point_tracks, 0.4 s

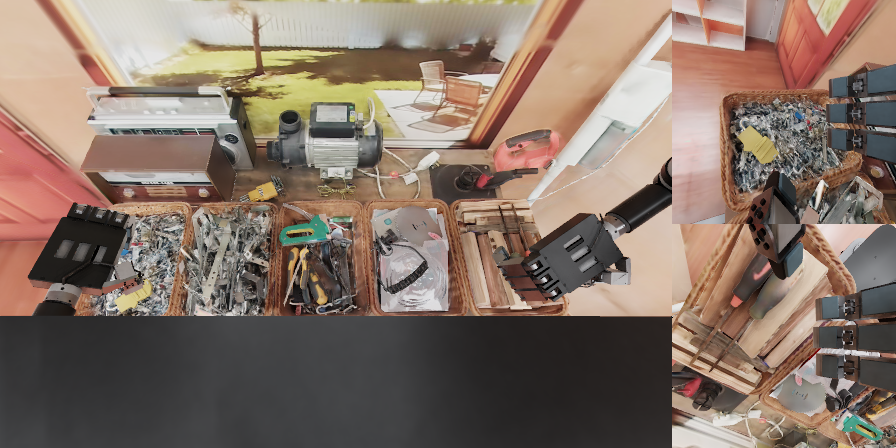R 447 110 727, 7 3 100, 100 3 -7, 44, tips -113 -63 132, -110 -112 131, -86 -132 133, -63 -152 126. L -458 89 689, -36 53 77, -59 -77 25, 69, tips -111 58 136, -126 134 135, -102 155 136, -78 174 128. Base. Head 0 63. Camera 864, 1 -45 -89
0: (567.0, 279.9, 0.608)
1: (517.8, 271.8, 0.730)
2: (547.1, 273.0, 0.725)
3: (-0.113, -0.063, 0.132)
4: (-0.110, -0.112, 0.131)
5: (-0.086, -0.132, 0.133)
6: (-0.063, -0.152, 0.126)
10: (113.4, 238.1, 0.597)
11: (114.6, 249.1, 0.700)
12: (132.2, 282.4, 0.678)
13: (-0.111, 0.058, 0.136)
14: (-0.126, 0.134, 0.135)
15: (-0.102, 0.155, 0.136)
16: (-0.078, 0.174, 0.128)
base: (0.000, 0.000, 0.000)
head: (-0.001, 1.100)

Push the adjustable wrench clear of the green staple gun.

0: (566.9, 279.9, 0.608)
1: (517.8, 271.8, 0.730)
2: (547.0, 273.0, 0.725)
3: (-0.113, -0.064, 0.132)
10: (124.8, 225.8, 0.561)
11: (126.2, 234.6, 0.671)
12: (142.4, 278.3, 0.638)
13: (-0.111, 0.053, 0.139)
14: (-0.138, 0.148, 0.135)
15: (-0.114, 0.170, 0.135)
16: (-0.089, 0.189, 0.127)
